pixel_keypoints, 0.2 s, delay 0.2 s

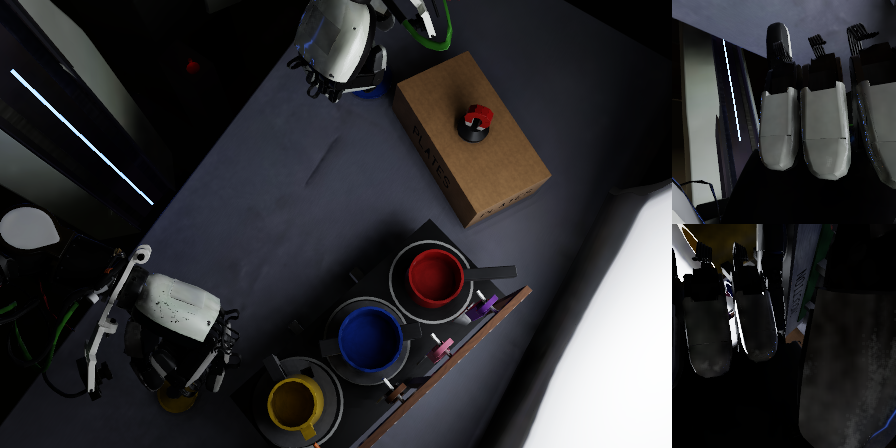R -185 192 673, 0 52 85, -100 -4 3, 50, tips 44 108 70, 47 33 77, 22 74 7, 36 73 -8, 46 74 -26. L 33 -215 723, -15 -24 96, -56 82 11, 87, tips 44 -125 68, 43 -10 73, 24 -71 8, 36 -69 -6, 50 -67 -21. Camera 833, 0 -28 -96

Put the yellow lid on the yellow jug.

R316687570366735560315729559t500500500i500500500 L546248500501309500549202500t500501500i500499500
